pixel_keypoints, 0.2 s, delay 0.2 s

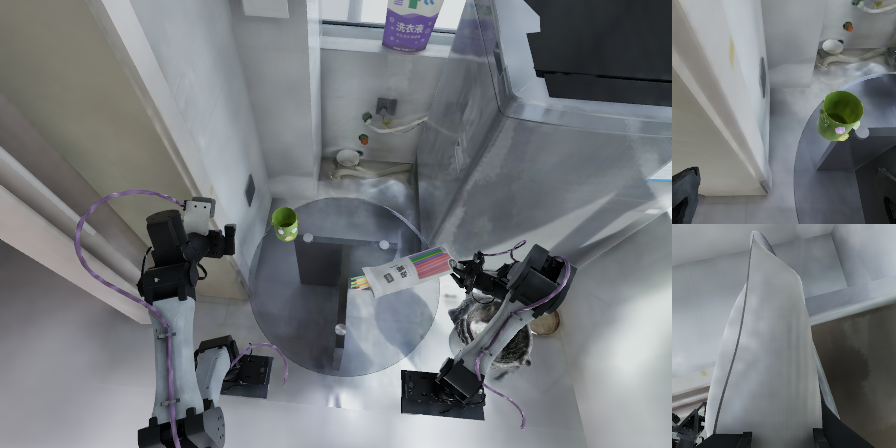R 357 132 1099, -79 -38 47, 5 73 68, 16. L -289 6 823, 8 -40 91, 99 10 -4, 90. Camera 1026, 3 -52 -86

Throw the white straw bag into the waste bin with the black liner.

R656575449616544458615554451 L355539500
